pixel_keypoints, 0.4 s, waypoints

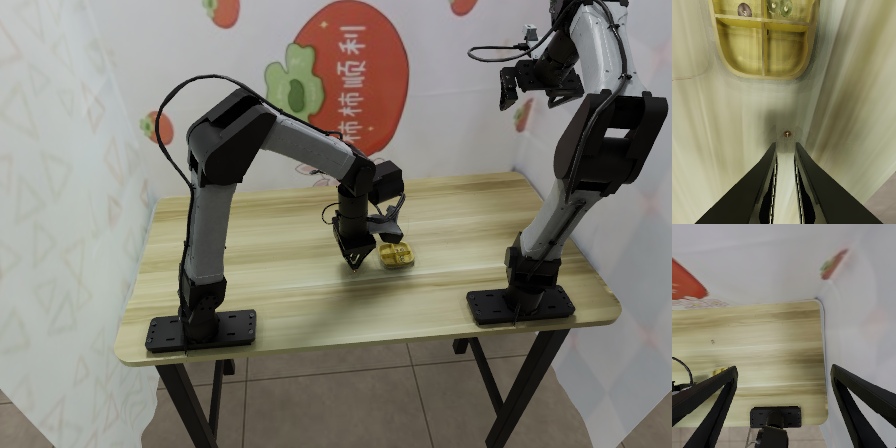R 384 -243 901, -4 37 93, 100 -6 6, 98. L 38 77 959, 3 75 67, 27 63 -72, 20. Camera 724, 0 -75 -66

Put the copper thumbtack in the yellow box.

R719257500662321500718318500 L522495510524570506518547511
